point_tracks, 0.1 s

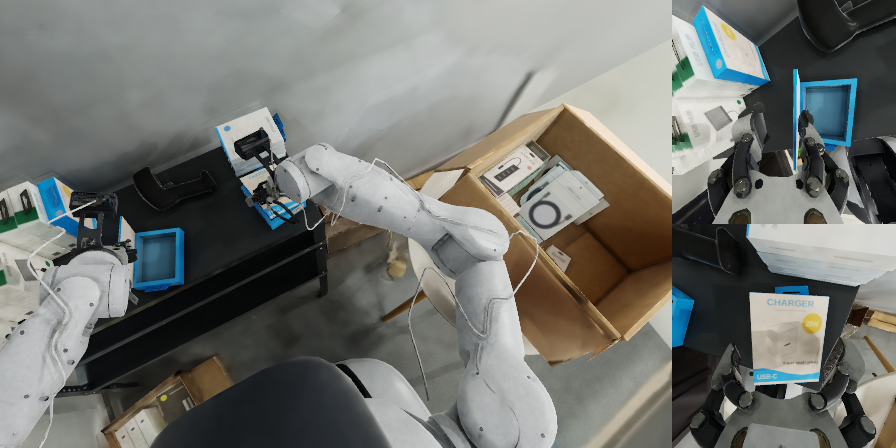R -154 -81 890, -45 3 89, 75 -52 40, 120. L -454 43 767, -39 -23 89, 91 2 41, 43. Camera 862, 0 -35 -94
0: (287.6, 182.9, 0.783)
1: (244.7, 204.6, 0.862)
2: (293.9, 175.4, 0.918)
10: (101.3, 264.6, 0.660)
11: (128.3, 245.3, 0.780)
12: (92.4, 245.3, 0.754)

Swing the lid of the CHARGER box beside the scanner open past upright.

0: (278.7, 187.4, 0.765)
1: (240.7, 208.3, 0.855)
2: (289.6, 173.5, 0.897)
10: (76.2, 266.1, 0.654)
11: (114.4, 245.9, 0.775)
12: (79.1, 247.1, 0.757)
